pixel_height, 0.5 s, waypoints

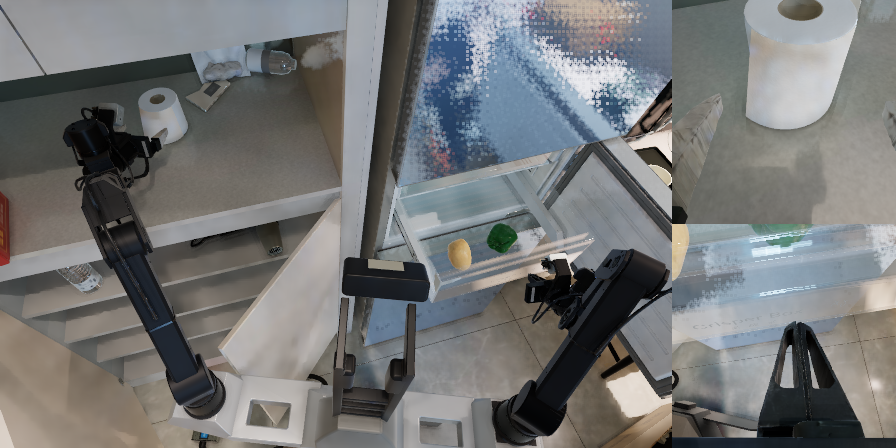R 509 948 476, -9 59 80, 99 0 11, 0. L -451 682 722, 10 28 95, 100 -1 -10, 100. Camera 1098, 1 83 56, 100 -1 0

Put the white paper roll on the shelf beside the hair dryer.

R532278150500500500500 L163114376491501501501
